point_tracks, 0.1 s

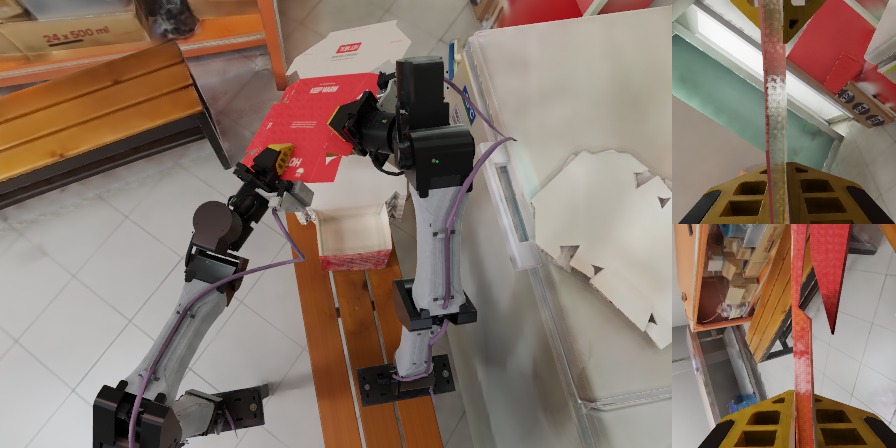R 2 -158 686, -66 -26 70, 55 47 69, 2. L -80 -124 726, 56 -82 12, 54 48 69, 2. Camera 1222, 0 -29 -96
0: (393.8, 133.6, 0.602)
1: (333.1, 120.9, 0.679)
2: (340.7, 129.6, 0.694)
10: (247.5, 208.4, 0.711)
11: (293.0, 154.6, 0.734)
12: (285.0, 146.9, 0.719)

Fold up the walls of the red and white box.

0: (393.6, 134.3, 0.603)
1: (333.5, 122.4, 0.681)
2: (340.8, 130.9, 0.696)
10: (248.0, 209.0, 0.714)
11: (293.8, 155.7, 0.736)
12: (286.3, 148.4, 0.722)
